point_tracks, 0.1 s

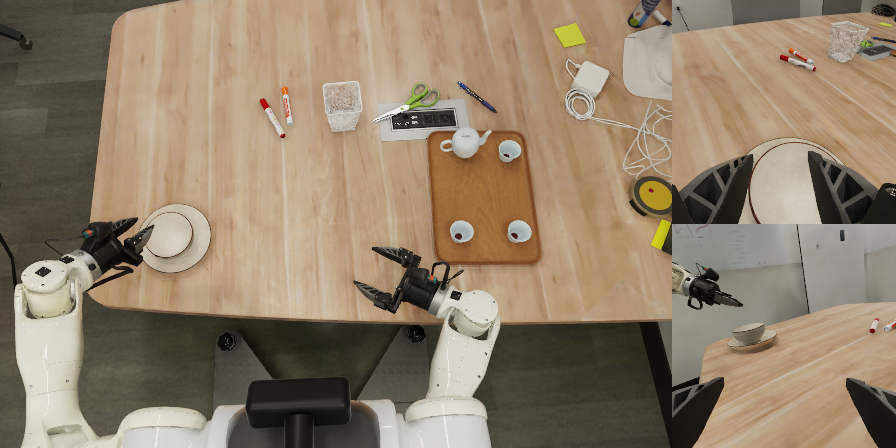R 75 103 1202, -89 -38 24, 45 -75 48, 89. L -438 6 1197, 45 -49 74, 88 41 -26, 41. Camera 1266, 0 -36 -93
0: (418.4, 291.1, 1.173)
1: (358.6, 288.9, 1.176)
2: (378.9, 250.6, 1.228)
10: (100.3, 255.1, 1.108)
11: (152.4, 232.1, 1.190)
12: (131.3, 221.0, 1.205)

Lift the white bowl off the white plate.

10: (95.4, 253.7, 1.118)
11: (147.9, 232.9, 1.201)
12: (128.0, 222.3, 1.218)
